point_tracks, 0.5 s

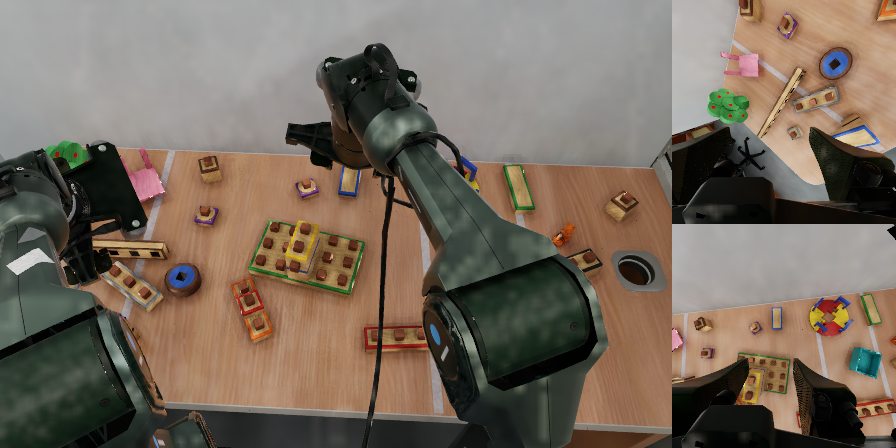R 23 -79 703, -2 21 98, 98 18 -2, 53. L -335 5 695, -23 17 96, 43 90 -6, 99. Camera 712, 0 -58 -81
0: (359.8, 129.2, 0.585)
1: (326.5, 158.9, 0.703)
2: (381.1, 168.8, 0.702)
10: (52.4, 209.2, 0.580)
11: (96.6, 269.3, 0.692)
12: (60.3, 186.5, 0.699)

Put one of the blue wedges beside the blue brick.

0: (346.3, 122.1, 0.674)
1: (321.7, 158.2, 0.791)
2: (371.3, 165.0, 0.786)
10: (52.3, 209.3, 0.580)
11: (96.8, 269.6, 0.692)
12: (60.1, 186.5, 0.699)
